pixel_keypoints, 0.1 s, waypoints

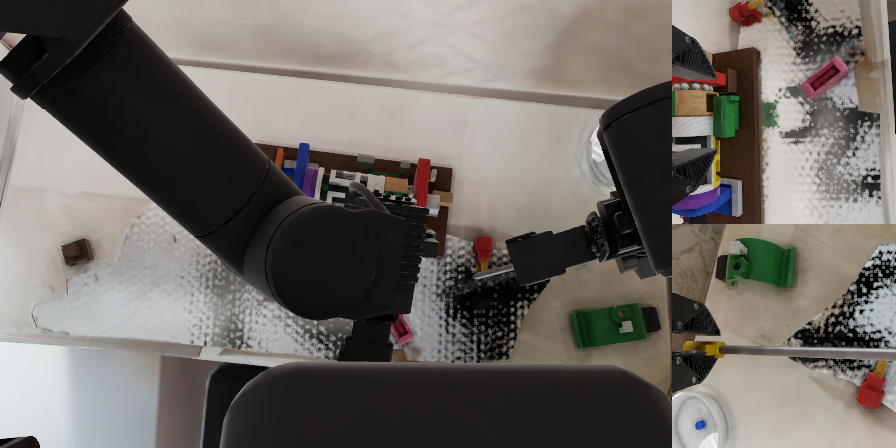R 334 17 792, 29 13 95, -25 -95 20, 15. L 51 10 770, 5 -7 100, -99 -15 4, 64. Camera 855, 0 -21 -98

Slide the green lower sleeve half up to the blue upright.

R776442498766487499765462495 L545526501506505501583521500
